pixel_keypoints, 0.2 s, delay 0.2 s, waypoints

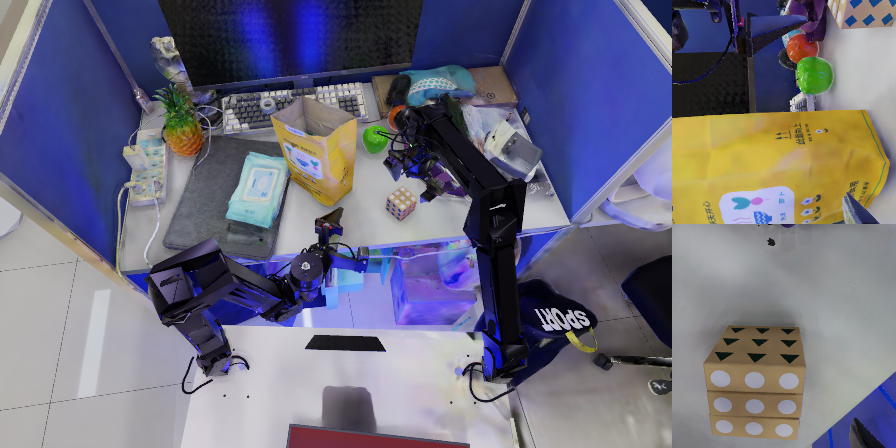R 187 -88 1030, 1 48 88, 66 66 -37, 84. L 7 -3 921, 40 -75 53, -4 57 82, 79. Camera 949, -1 -49 -87

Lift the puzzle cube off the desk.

R582405495561434494588469493 L490558511509511507518480511
